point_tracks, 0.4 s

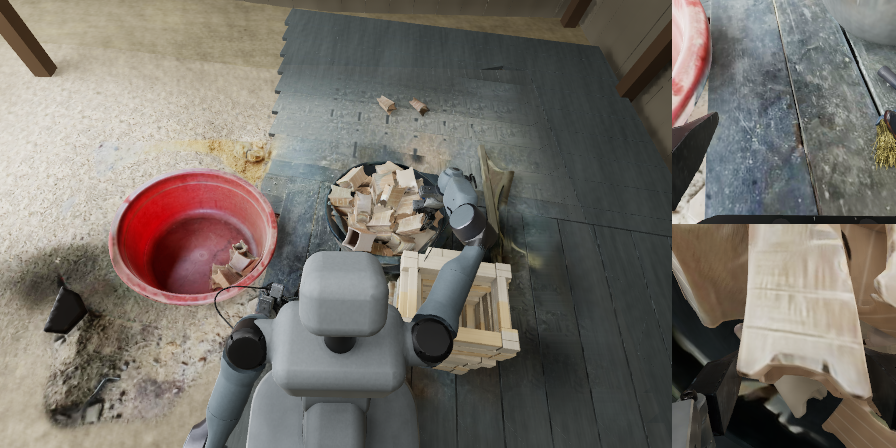R 363 -2 1577, -20 52 83, -2 -85 53, 68. L -199 244 1441, 21 -37 91, 96 26 -11, 101. Camera 1618, 2 -50 -86
0: (431.3, 208.0, 1.477)
1: (421.2, 232.2, 1.554)
2: (418.4, 215.0, 1.600)
10: (274.9, 302.8, 1.332)
11: (300.3, 290.1, 1.434)
12: (271.4, 281.4, 1.447)

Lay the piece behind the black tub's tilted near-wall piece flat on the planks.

0: (436.9, 195.0, 1.390)
1: (424.1, 217.6, 1.474)
2: (422.2, 206.5, 1.503)
10: (272.7, 280.7, 1.301)
11: (301.7, 278.1, 1.397)
12: (276.5, 261.3, 1.423)
